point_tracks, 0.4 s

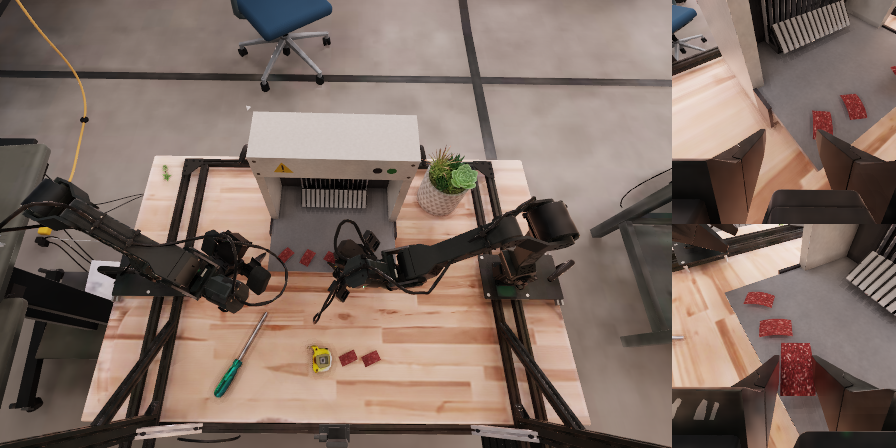R -3 89 849, -66 -13 74, 54 -77 34, 25. L -201 67 841, 46 -29 84, 80 55 -24, 42. Camera 932, 1 -41 -91
0: (369.8, 270.4, 0.760)
1: (330.0, 266.7, 0.842)
2: (339.6, 252.3, 0.857)
10: (219.5, 270.8, 0.740)
11: (264.7, 258.2, 0.834)
12: (246.2, 244.0, 0.849)

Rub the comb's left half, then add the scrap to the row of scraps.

0: (389.4, 283.8, 0.752)
1: (347.5, 281.6, 0.830)
2: (350.3, 274.2, 0.838)
10: (219.4, 270.9, 0.740)
11: (264.8, 258.3, 0.833)
12: (246.2, 244.0, 0.848)
